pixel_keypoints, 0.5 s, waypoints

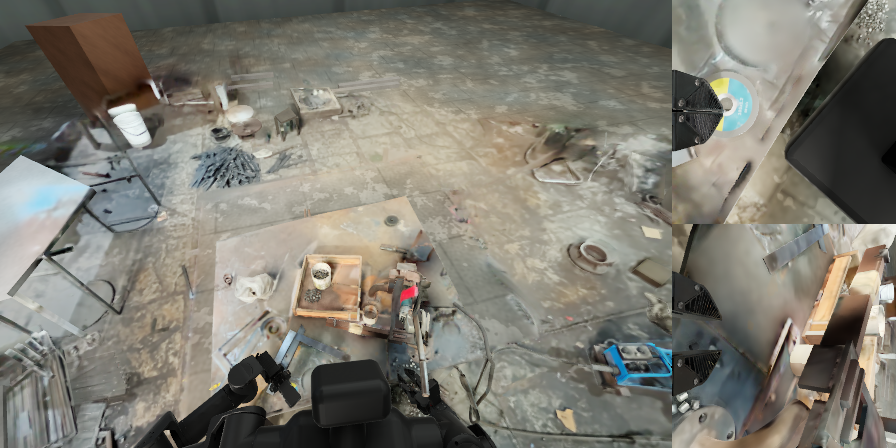R 264 579 1114, -43 -19 88, 86 -39 33, 29. L -194 643 1126, 11 70 70, -71 55 -44, 2. Camera 1299, -3 -68 -73

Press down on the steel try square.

R571744523546720519553710517 L442710528452729525454725520
